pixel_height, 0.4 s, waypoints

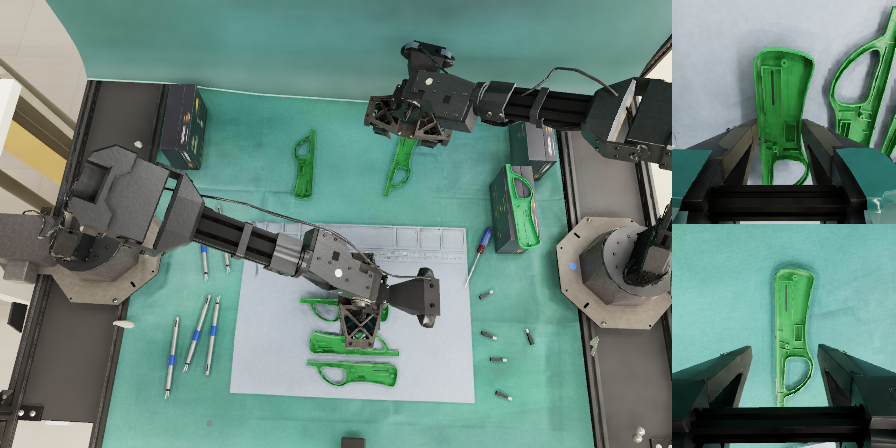R 129 817 468, 4 98 21, 96 2 -27, 49. L 33 859 147, -2 100 0, -3 0 -100, 30. Camera 890, 0 94 33, 100 0 0

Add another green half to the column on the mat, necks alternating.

R407138064499501498501 L359310039500501498489
